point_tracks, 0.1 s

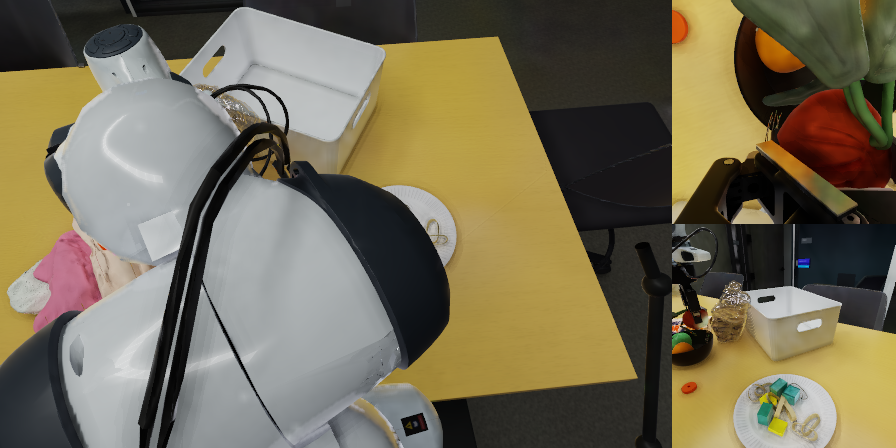R -248 -61 810, 3 45 89, -96 -25 16, 72. Camera 820, 0 -47 -88
0: (180.3, 153.0, 0.702)
1: (225.5, 197.1, 0.802)
2: (180.6, 185.6, 0.817)

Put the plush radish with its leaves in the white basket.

0: (178.5, 150.6, 0.700)
1: (212.0, 194.4, 0.802)
2: (186.6, 187.9, 0.809)
